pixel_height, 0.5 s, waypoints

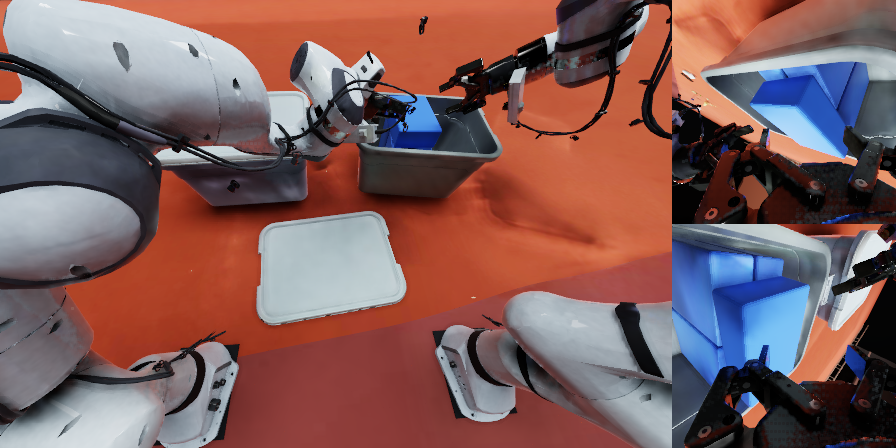R 339 320 631, -76 60 24, -64 -76 -12, 88. L 180 356 585, 72 57 39, -68 48 56, 88. Camera 694, 2 86 50, 100 -2 0

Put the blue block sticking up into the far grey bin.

R445104364500501500500 L399122333506501501499
